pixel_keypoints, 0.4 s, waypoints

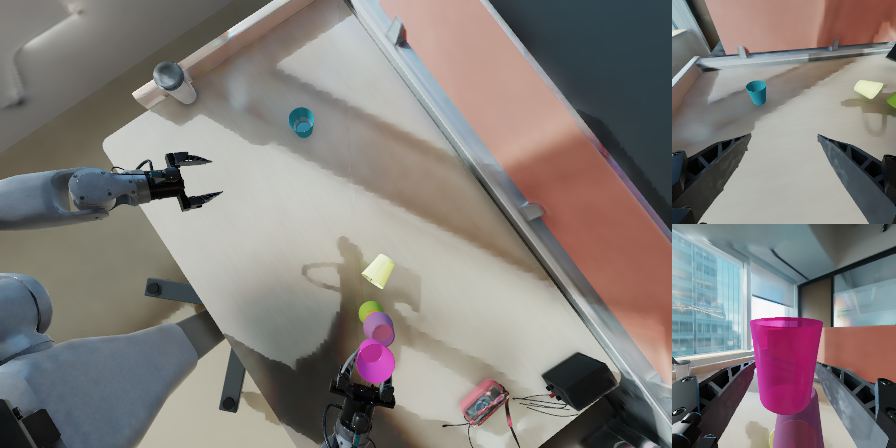R 78 284 682, 26 -96 -11, 97 26 -1, 63. L -316 -117 824, 75 -23 62, 35 94 -7, 83. Camera 997, 0 -8 -100

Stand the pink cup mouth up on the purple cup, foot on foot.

R530759501529678499562692499
